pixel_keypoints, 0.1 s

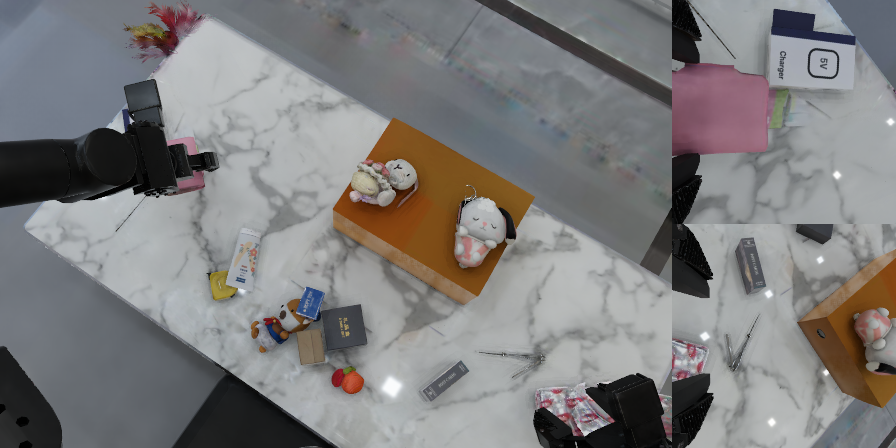R 336 259 884, -19 -20 96, 93 -34 11, 68. L -284 -93 1099, -7 -1 100, 97 -23 7, 75. Camera 1122, 0 -28 -96

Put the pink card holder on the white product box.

R779829500700780500756744500 L323400502352405501323415504
